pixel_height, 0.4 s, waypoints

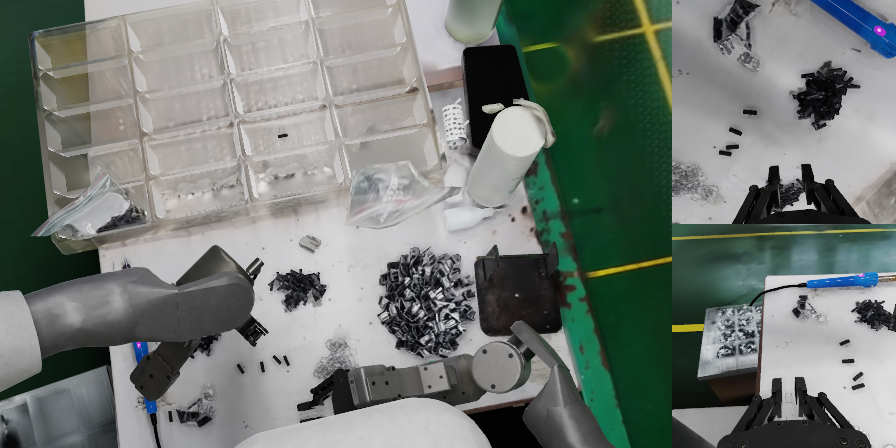R -37 1083 68, -91 37 -18, -19 0 98, 13. L -122 1061 184, 1 100 5, -72 -3 70, 21. Camera 1117, 0 96 28, 100 0 0

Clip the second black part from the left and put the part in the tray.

R307415034500500500501 L233369033494523502499
